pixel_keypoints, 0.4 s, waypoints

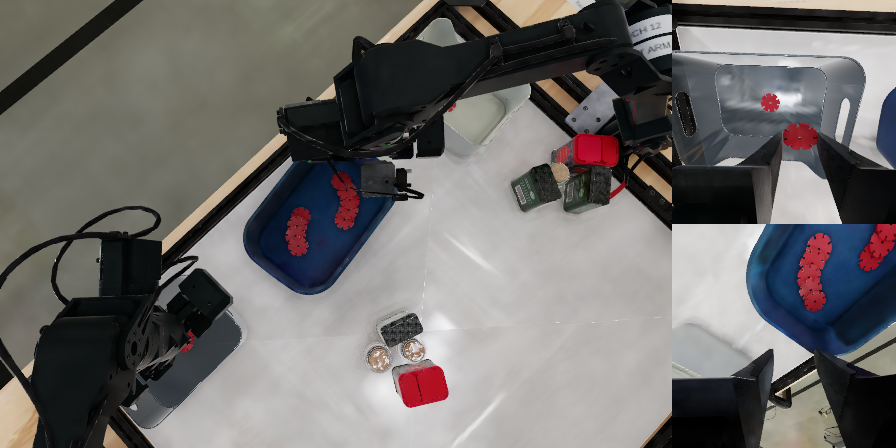R 48 -116 668, -1 0 100, -100 4 -1, 36. L -208 150 635, 0 17 99, 69 -71 12, 30. Camera 755, -1 -15 -99

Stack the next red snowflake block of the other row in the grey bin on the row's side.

R510416582524417568490431568 L302699559347668547327696550
